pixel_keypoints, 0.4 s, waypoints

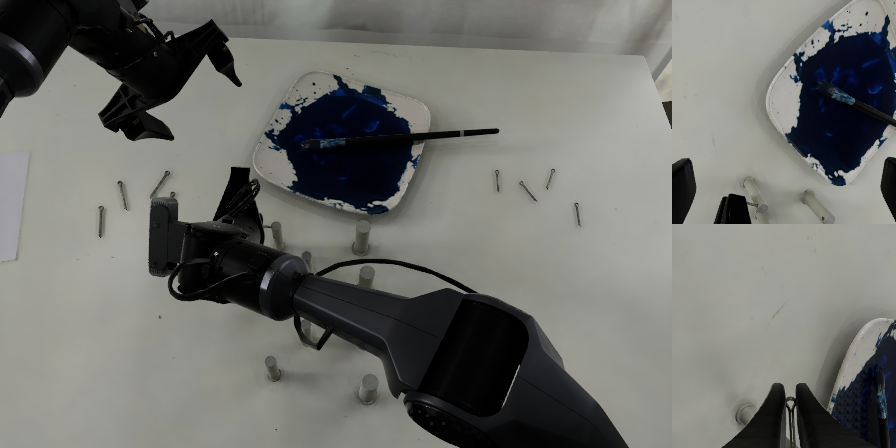R -121 3 738, -2 -15 99, 8 -99 -15, 5. L -166 -146 669, 32 20 93, 80 -58 -15, 99. Camera 716, 2 -49 -87

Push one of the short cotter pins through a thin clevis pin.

R404529500418515499419493500 L297247500402271500324366501
